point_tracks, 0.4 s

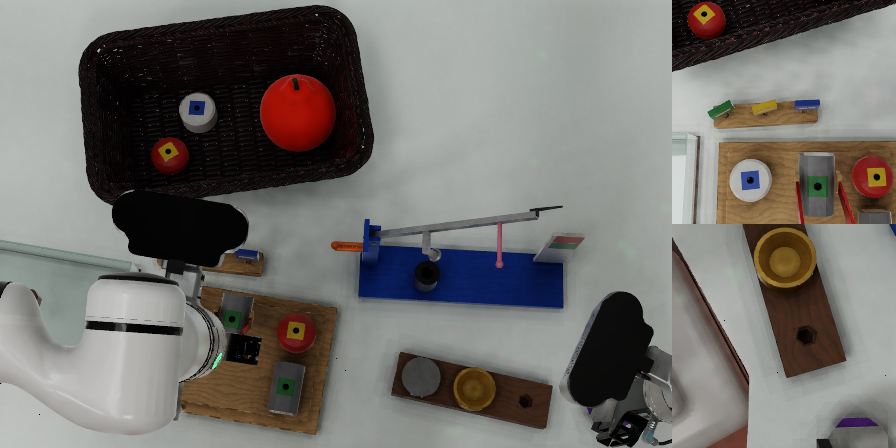R 281 178 973, -8 24 97, 46 -85 25, 53. L -108 109 893, 3 12 99, 98 16 -5, 40. Camera 1025, 0 -29 -96
0: (666.2, 393.2, 0.857)
1: (602.7, 435.1, 0.964)
2: (631.5, 369.4, 0.982)
10: (194.8, 342.3, 0.774)
11: (250.2, 348.4, 0.891)
12: (185.7, 337.2, 0.894)

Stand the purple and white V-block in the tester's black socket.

0: (656.3, 397.1, 0.873)
1: (598.3, 432.5, 0.981)
2: (620.0, 380.1, 0.996)
10: (194.5, 342.2, 0.774)
11: (245.2, 347.5, 0.891)
12: (190.3, 337.9, 0.894)
